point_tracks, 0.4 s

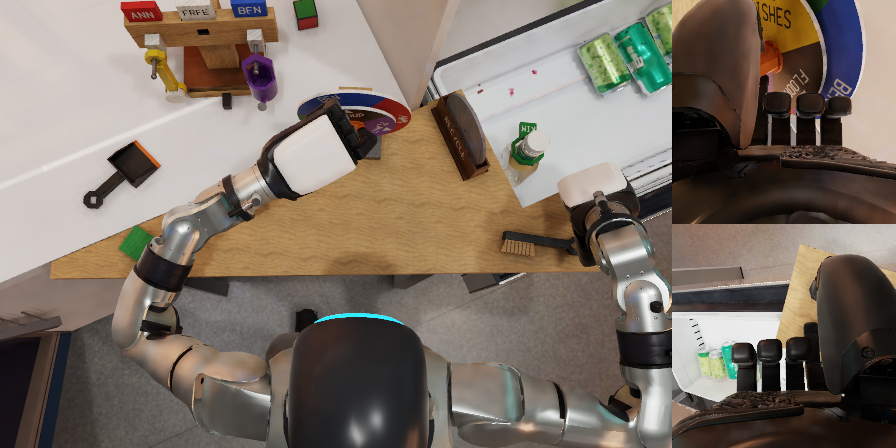R 369 15 836, -4 42 91, -10 -90 42, 32, tips -64 76 186, -70 127 191, -56 85 122, -74 95 116, -93 101 109. L 24 -123 791, 59 -36 72, -73 12 67, 23, tips -24 -74 194, -26 -118 200, -29 -83 134, -49 -87 131, -70 -93 128. Camera 878, 0 -18 -98
0: (619.9, 196.6, 0.727)
1: (584.7, 249.6, 0.825)
2: (574.9, 218.0, 0.847)
3: (-0.064, 0.076, 0.186)
4: (-0.070, 0.127, 0.191)
5: (-0.056, 0.085, 0.122)
6: (-0.074, 0.095, 0.116)
7: (-0.093, 0.101, 0.109)
10: (299.3, 161.2, 0.704)
11: (342.0, 141.2, 0.805)
12: (364.6, 134.3, 0.776)
13: (-0.024, -0.074, 0.194)
14: (-0.026, -0.118, 0.200)
15: (-0.029, -0.083, 0.134)
16: (-0.049, -0.087, 0.131)
17: (-0.070, -0.093, 0.128)

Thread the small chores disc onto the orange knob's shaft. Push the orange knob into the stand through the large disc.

0: (619.9, 196.5, 0.727)
1: (585.3, 251.5, 0.823)
2: (574.4, 216.2, 0.848)
3: (-0.064, 0.077, 0.186)
4: (-0.070, 0.126, 0.191)
10: (291.9, 159.6, 0.716)
11: (347.0, 137.2, 0.802)
12: (359.2, 132.0, 0.781)
14: (-0.026, -0.118, 0.199)
